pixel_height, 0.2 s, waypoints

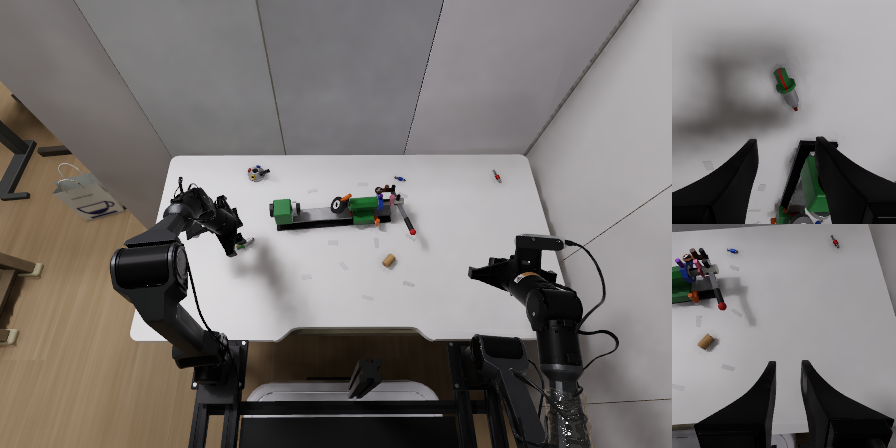R 347 757 296, 2 77 64, 100 2 -5, 19. L -256 915 441, 24 96 14, -26 -8 96, 45. Camera 1012, 0 89 46, 100 0 0

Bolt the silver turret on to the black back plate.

R498263255500500500500 L230239088494468500504
